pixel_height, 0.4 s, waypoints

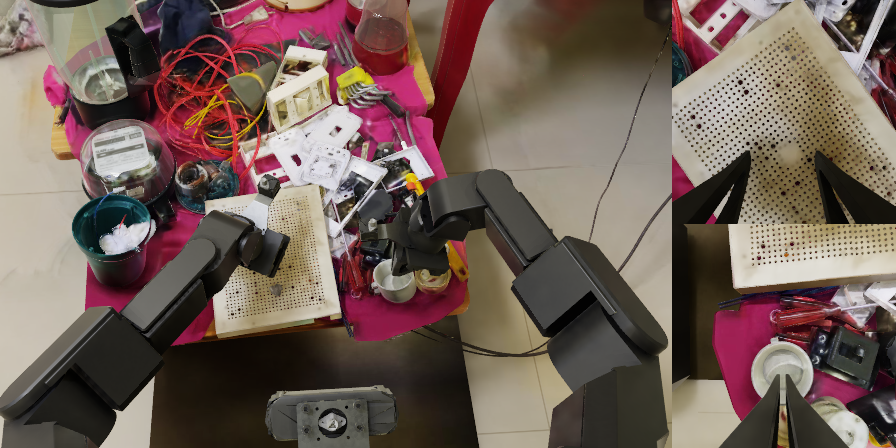R 97 1033 623, -37 93 -4, -9 0 100, 5. L -115 1043 667, 21 87 44, 90 0 -44, 58. Camera 1094, 0 83 57, 100 0 0

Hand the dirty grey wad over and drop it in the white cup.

R399269061500500500501 L261259035499502500502
